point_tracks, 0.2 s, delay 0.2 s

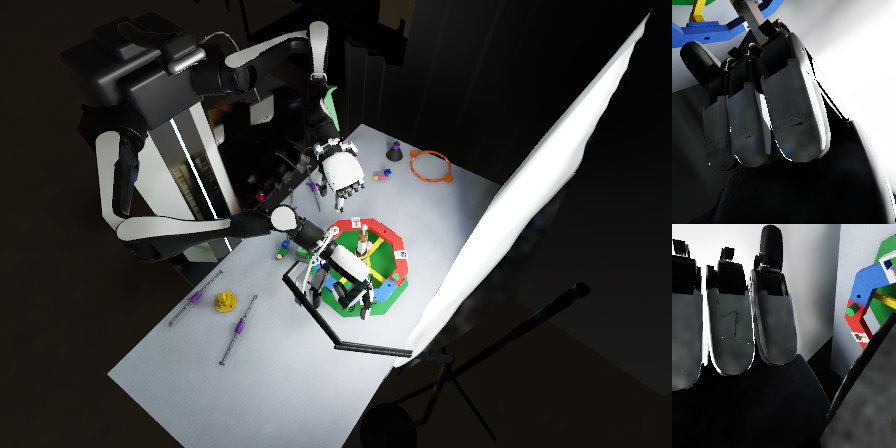R 8 192 803, -1 74 67, -96 -18 19, 90, tips 35 125 70, 36 9 77, 23 74 8, 39 72 -5, 53 72 -17. L -13 -67 1017, -48 74 47, 62 67 -42, 46, tips 29 -109 73, 30 -37 76, 20 -74 9, 32 -73 -5, 47 -73 -20. Camera 1024, 0 -54 -84
0: (340.7, 275.1, 0.723)
1: (363.9, 315.6, 0.793)
2: (316.3, 304.4, 0.814)
3: (0.035, 0.125, 0.070)
4: (0.036, 0.009, 0.077)
5: (0.023, 0.074, 0.008)
6: (0.039, 0.072, -0.005)
7: (0.053, 0.072, -0.017)
10: (352.6, 165.5, 0.960)
11: (338.6, 207.7, 1.003)
12: (324.2, 192.8, 1.030)
13: (0.029, -0.109, 0.073)
14: (0.030, -0.037, 0.076)
15: (0.020, -0.074, 0.009)
16: (0.032, -0.073, -0.005)
17: (0.047, -0.073, -0.020)

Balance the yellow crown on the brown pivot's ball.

0: (340.7, 275.2, 0.723)
1: (364.9, 315.9, 0.792)
2: (315.2, 304.2, 0.814)
4: (0.036, 0.010, 0.077)
10: (332.1, 172.1, 0.960)
11: (319.0, 213.4, 1.011)
12: (305.2, 195.0, 1.041)
14: (0.030, -0.036, 0.077)
